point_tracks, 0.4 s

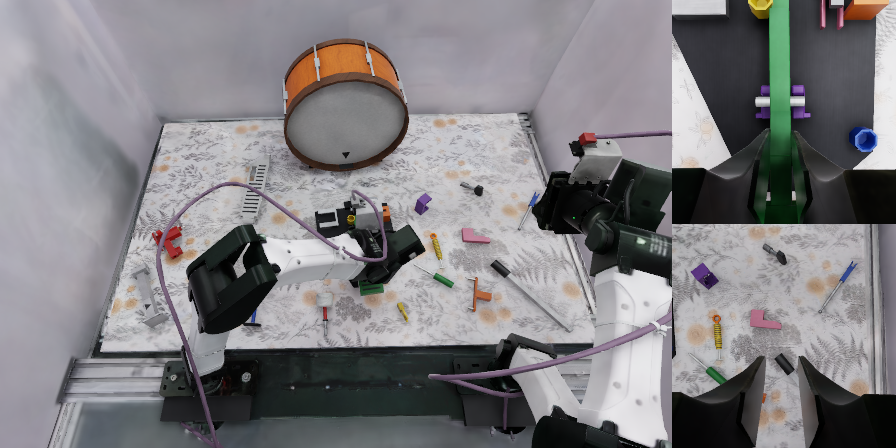R 389 -31 697, 0 -41 91, 100 -2 -1, 25. L 66 68 887, -7 -26 96, 99 -12 4, 16. Camera 853, -2 -51 -86
0: (585.4, 235.7, 0.588)
1: (534.0, 207.3, 0.698)
2: (558.6, 206.8, 0.697)
10: (372.4, 272.3, 0.771)
11: (371.8, 251.8, 0.888)
12: (356.5, 253.7, 0.886)

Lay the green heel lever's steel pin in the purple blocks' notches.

0: (585.3, 235.7, 0.588)
1: (534.0, 207.4, 0.698)
2: (558.5, 206.9, 0.697)
10: (372.6, 273.2, 0.776)
11: (368.8, 252.9, 0.891)
12: (360.5, 253.9, 0.891)
